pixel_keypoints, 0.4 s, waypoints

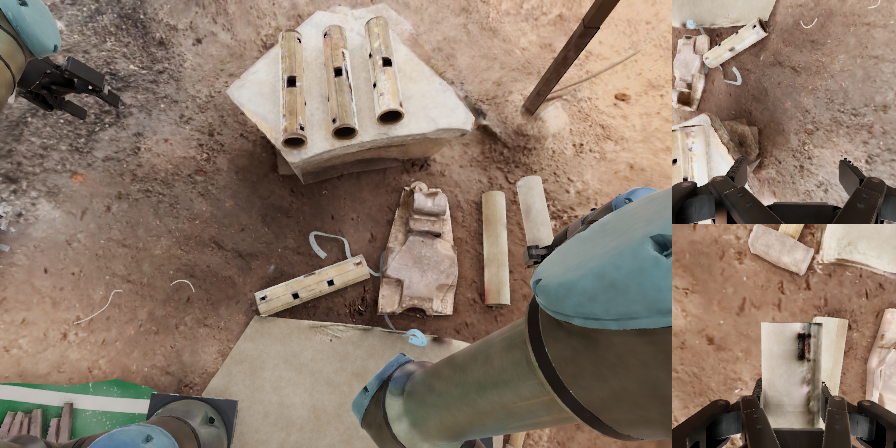R 443 82 858, 2 32 95, -100 2 1, 51. L -437 -214 747, 44 30 85, -90 15 41, 87. Camera 796, -2 -33 -94

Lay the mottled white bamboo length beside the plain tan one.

R728550588709570576695568577 L198270500248342502288318499
